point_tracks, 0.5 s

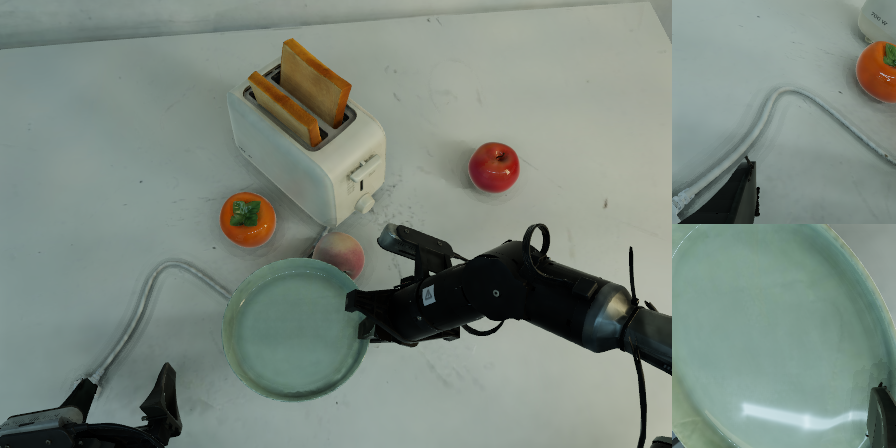R 42 128 667, -50 37 78, 86 32 40, 5. L -239 182 626, 3 -63 78, 95 -22 -22, 100. Camera 767, 0 -45 -89
0: (433.8, 304.3, 0.572)
1: (361.6, 326.6, 0.661)
2: (379.1, 331.6, 0.672)
10: (85.2, 489.4, 0.533)
11: (172.5, 375.1, 0.612)
12: (81.6, 391.8, 0.639)

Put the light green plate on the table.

0: (357.8, 322.5, 0.597)
1: (297.5, 346.6, 0.683)
2: (311.5, 348.3, 0.692)
